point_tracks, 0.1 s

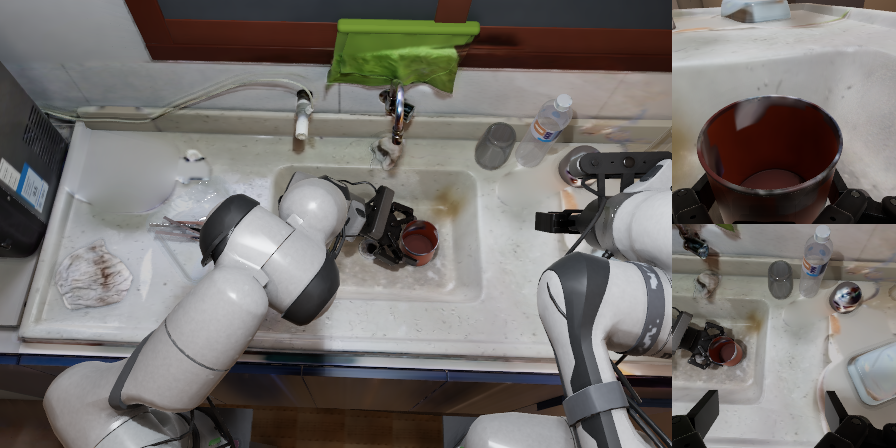R 370 -7 852, 3 -6 100, 100 -1 -3, 88. L 203 51 1320, 88 41 25, -30 88 -36, 86. Camera 1171, -1 -40 -92
0: (608.4, 223.8, 0.732)
1: (537.7, 219.8, 0.853)
2: (607.9, 219.1, 0.850)
10: (377.3, 225.0, 1.290)
11: (414.3, 265.0, 1.301)
12: (425.2, 225.7, 1.339)

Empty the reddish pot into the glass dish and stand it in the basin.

10: (382.4, 225.1, 1.297)
11: (423.8, 255.4, 1.308)
12: (429.6, 231.1, 1.332)
